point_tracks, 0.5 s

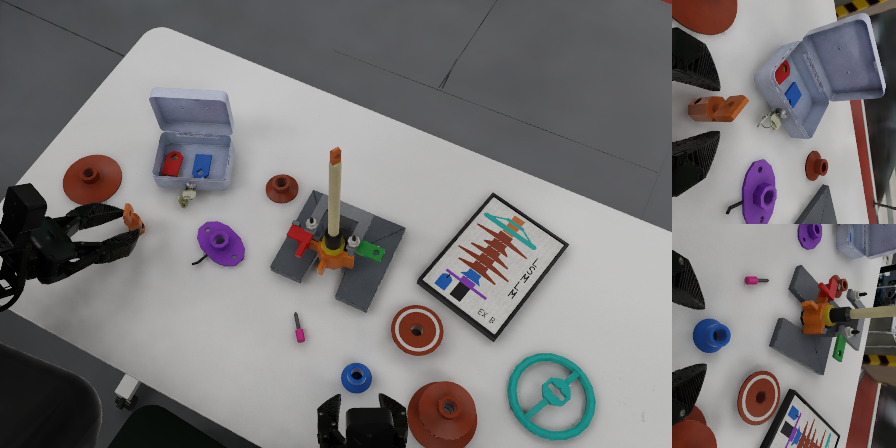R 32 236 870, -1 -39 92, 100 -1 1, 52. L -331 0 1032, 59 -27 76, 69 66 -30, 39. Camera 954, 0 -46 -89
0: (364.3, 464.8, 0.760)
1: (333.3, 399.5, 0.870)
2: (386.7, 399.1, 0.871)
10: (59.4, 246.1, 0.941)
11: (139.5, 236.2, 1.023)
12: (117.5, 211.6, 1.041)

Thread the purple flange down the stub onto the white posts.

0: (364.3, 464.7, 0.760)
1: (333.3, 399.5, 0.870)
2: (386.8, 399.1, 0.871)
10: (25.7, 201.0, 0.899)
11: (115.6, 222.4, 0.966)
12: (103.8, 182.1, 0.996)
